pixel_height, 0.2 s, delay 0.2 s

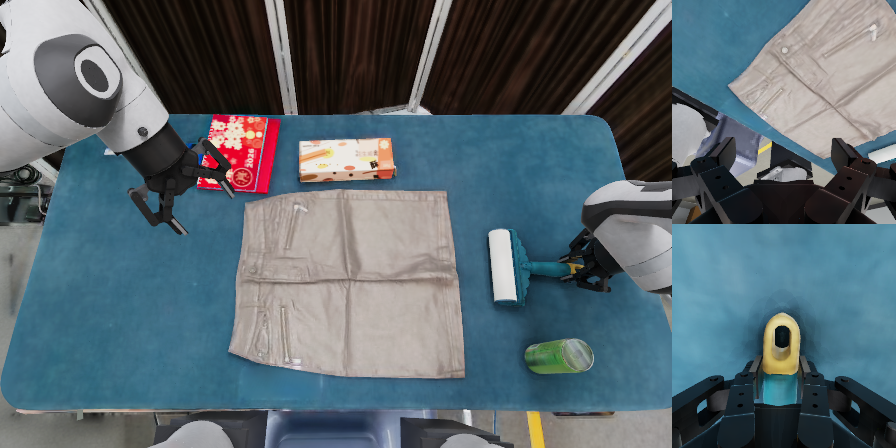R 510 833 225, -20 98 0, -3 0 -100, 29. L -204 583 252, 36 85 -38, 72 0 69, 85. Camera 858, 1 93 37, 100 -1 0

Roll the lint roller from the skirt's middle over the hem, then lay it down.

R568269022500499500471 L206211275500500500501
